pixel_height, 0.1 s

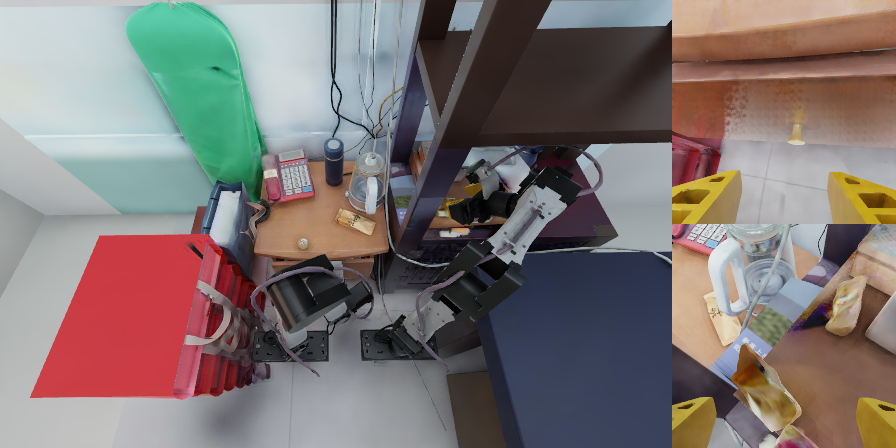R 314 616 416, -52 62 58, 76 3 65, 71. L -35 918 295, -24 66 71, 97 21 13, 42. Camera 1236, 0 88 48, 100 0 0

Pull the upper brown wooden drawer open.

R460198619500500500499 L326282287512500510499
